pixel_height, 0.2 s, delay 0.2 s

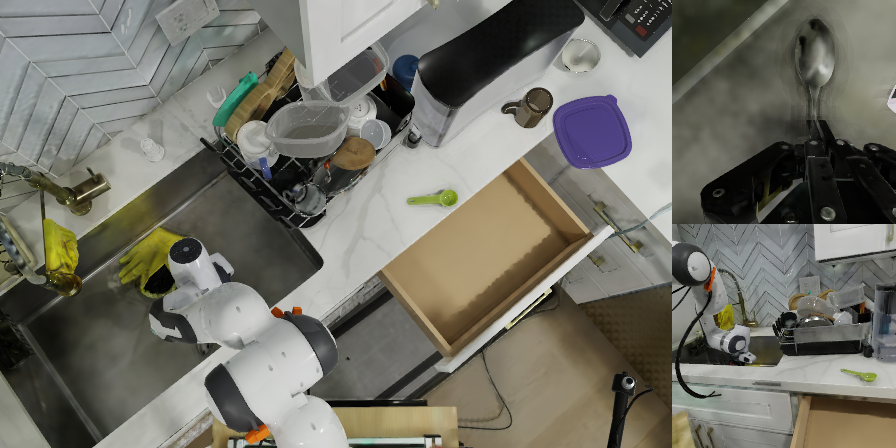R -335 1608 113, -4 95 -32, -100 -1 8, 5. Camera 1642, 0 98 21, 100 0 0

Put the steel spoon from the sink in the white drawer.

R207316053497501499495
